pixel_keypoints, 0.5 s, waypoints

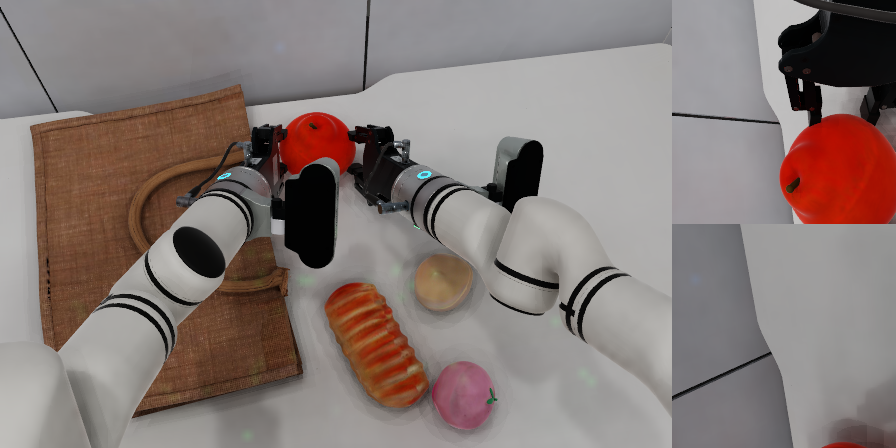R 25 -84 871, -42 -35 84, -1 92 38, 35. L -67 -84 857, 17 -39 90, 0 92 40, 35. Camera 782, 0 -45 -89

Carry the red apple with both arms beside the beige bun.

R568422457514344461512407459 L411424464451407466452343467
